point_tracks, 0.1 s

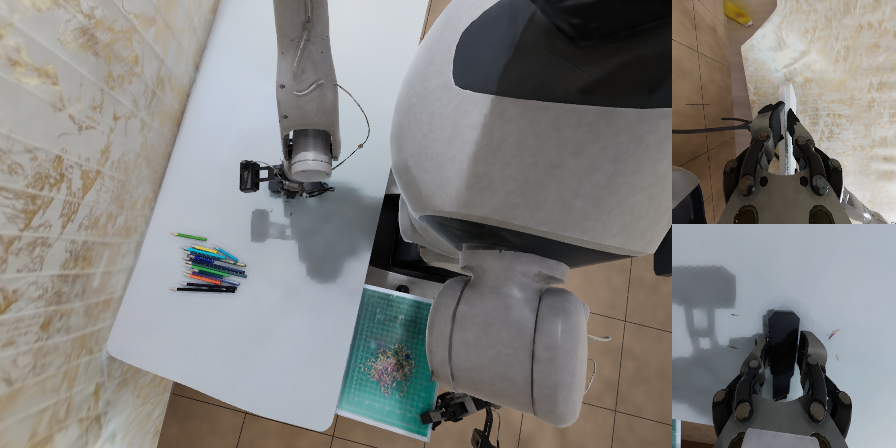R -133 -101 860, -36 16 92, -3 -99 16, 40. L 210 454 778, -90 42 5, -14 -18 -97, 3. Camera 851, 0 -15 -99
0: (296.6, 171.0, 0.750)
1: (284.9, 196.2, 0.855)
2: (284.8, 173.8, 0.865)
10: (473.0, 397.6, 0.771)
11: (426.1, 419.7, 0.767)
12: (425.0, 416.0, 0.789)

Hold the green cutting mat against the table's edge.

0: (297.2, 171.1, 0.749)
1: (285.4, 196.1, 0.855)
2: (285.2, 174.1, 0.864)
10: (472.3, 397.8, 0.772)
11: (425.5, 419.7, 0.768)
12: (424.5, 416.4, 0.787)
